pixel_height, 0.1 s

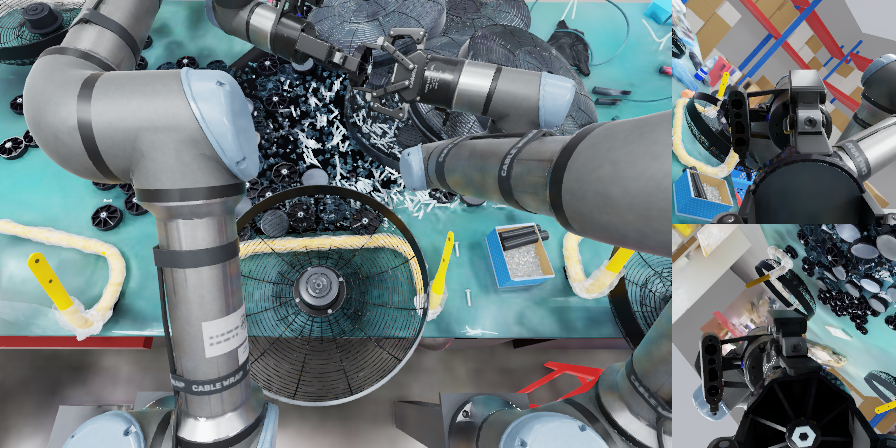R 45 439 505, -90 15 40, -19 70 -68, 65. L 45 441 507, 85 -1 -52, -38 -70 -61, 65. Camera 819, 0 91 42, 100 0 0

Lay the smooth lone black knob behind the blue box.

R361067380500500500460 L361068377500500500522
